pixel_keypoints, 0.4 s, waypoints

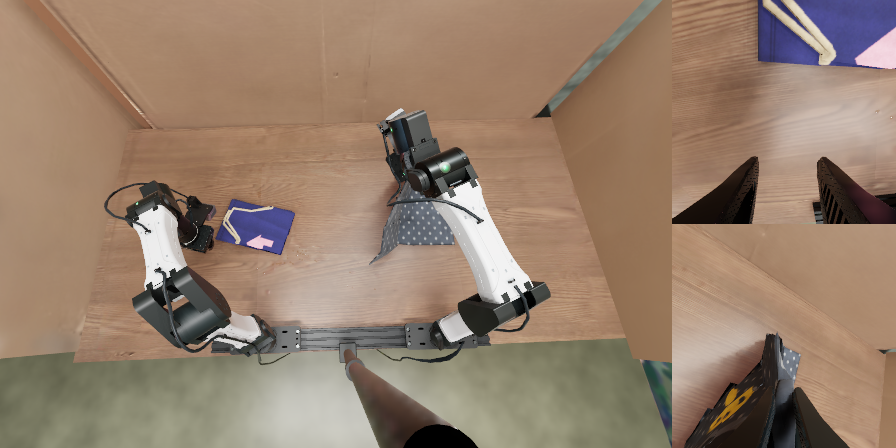R 176 -177 694, 14 -43 89, 80 -48 -35, 12. L -374 58 827, 1 34 94, 98 18 -8, 39. Camera 930, -1 -33 -94

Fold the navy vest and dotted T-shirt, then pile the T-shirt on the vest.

R574410519566397514573389521 L348510500380533500358527500
